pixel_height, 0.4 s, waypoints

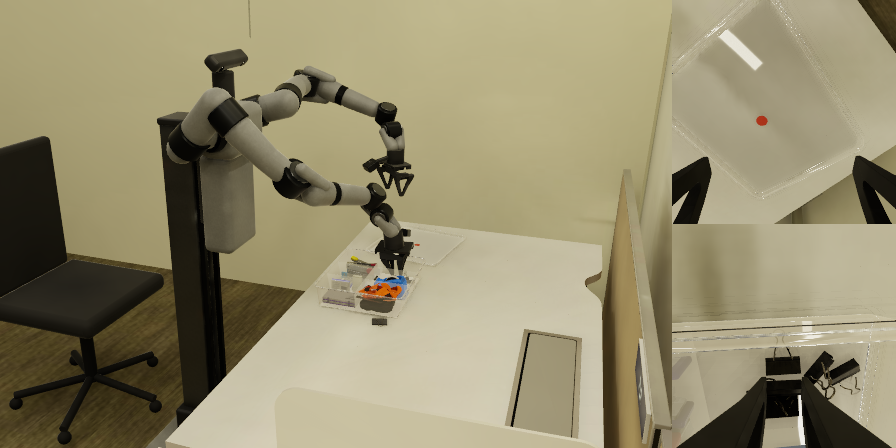R 179 824 1836, 12 99 9, 93 -8 -36, 22. L 191 654 2123, 0 100 0, -42 0 91, 89. Camera 850, 0 34 94, 100 0 0

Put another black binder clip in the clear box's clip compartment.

R397273027500500499495 L395189196
